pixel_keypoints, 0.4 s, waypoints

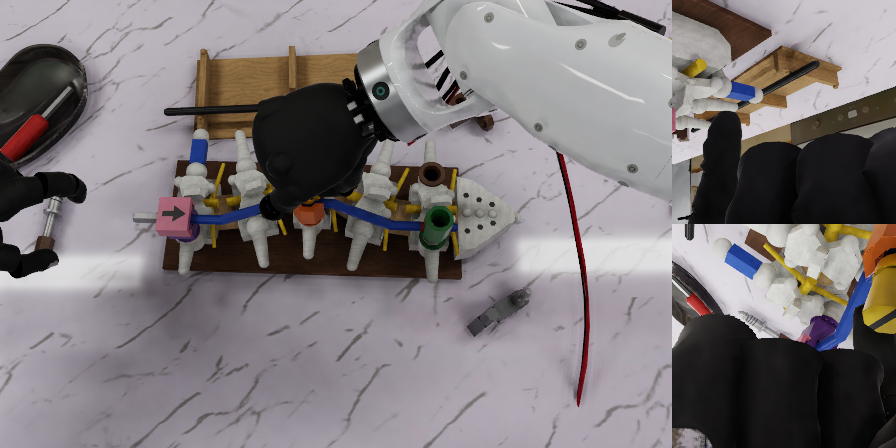R -29 -30 615, 0 50 87, 100 3 -1, 13, tips -9 -132 204, -4 -148 196, -24 -125 103, -9 -127 94, 10 -120 89. L -276 -1 623, 53 34 77, 36 -92 16, 48, tips -18 128 202, -8 182 195, -15 136 94, 0 135 82, 16 127 79. Camera 700, -2 -35 -93

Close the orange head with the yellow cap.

R465344515460460512480462513t500500500 L116424500236448500204549499t500500500i501499500
